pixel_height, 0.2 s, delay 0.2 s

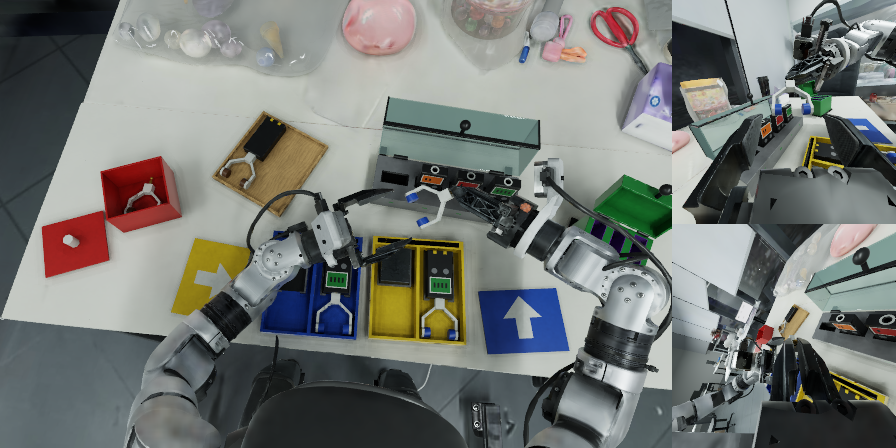R 162 526 239, -72 25 64, 54 78 31, 4. L 81 566 218, 93 -17 31, 34 14 -93, 67. Camera 692, 0 94 35, 100 0 0

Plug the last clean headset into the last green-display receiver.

R459191166500500500496 L404214126500498500501
